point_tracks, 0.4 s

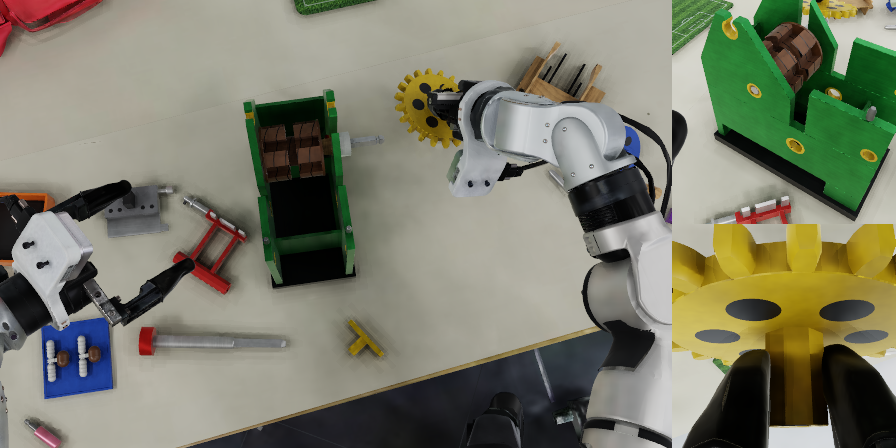R 122 -139 787, -32 -29 90, -95 4 -32, 19. L -167 5 625, 72 -51 47, 64 74 -19, 81. Camera 835, 0 -25 -97
0: (501.8, 116.0, 0.679)
1: (460.3, 99.8, 0.793)
2: (428.9, 99.2, 0.781)
10: (22.1, 305.3, 0.569)
11: (182.2, 272.0, 0.616)
12: (114.6, 187.5, 0.635)

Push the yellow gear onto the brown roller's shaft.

0: (521.2, 108.1, 0.649)
1: (443.7, 97.8, 0.752)
2: (430.0, 93.2, 0.741)
10: (22.2, 305.4, 0.569)
11: (182.5, 272.2, 0.616)
12: (114.2, 187.2, 0.635)
